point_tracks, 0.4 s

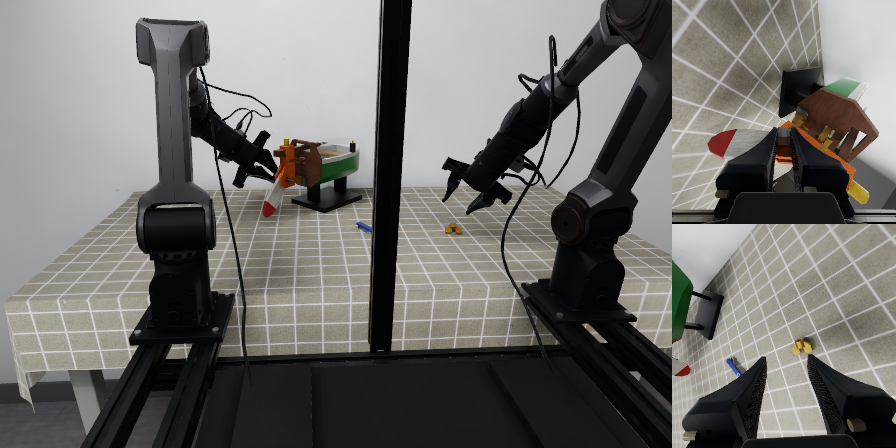R 260 -47 909, -28 56 78, 86 51 -5, 48. L -144 -113 1013, 66 49 58, 39 -87 29, 15. Camera 375, 0 -93 -37
0: (491.1, 163.7, 0.815)
1: (445.0, 193.4, 0.911)
2: (473.4, 209.7, 0.908)
10: (234.1, 146.1, 0.944)
11: (277.9, 169.9, 1.018)
12: (271.5, 182.4, 1.008)

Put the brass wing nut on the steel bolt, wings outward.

0: (484.8, 179.3, 0.791)
1: (441.9, 198.6, 0.903)
2: (476.6, 212.8, 0.901)
10: (234.2, 146.1, 0.944)
11: (276.6, 172.6, 1.015)
12: (272.9, 179.8, 1.010)
